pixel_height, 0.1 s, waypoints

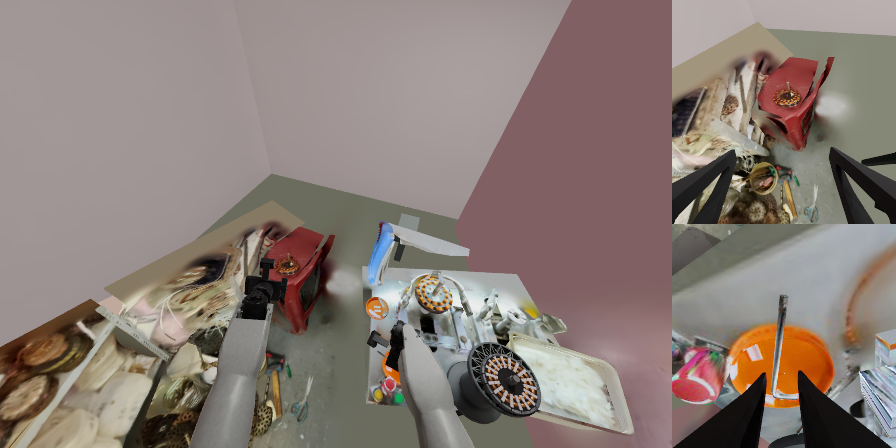R 209 844 218, 9 100 -3, 50 -1 87, 30. L -237 723 451, -9 60 79, 99 16 0, 89. Base. Camera 868, 0 70 72, 100 0 0

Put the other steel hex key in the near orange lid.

R399363026501499500501 B500500500
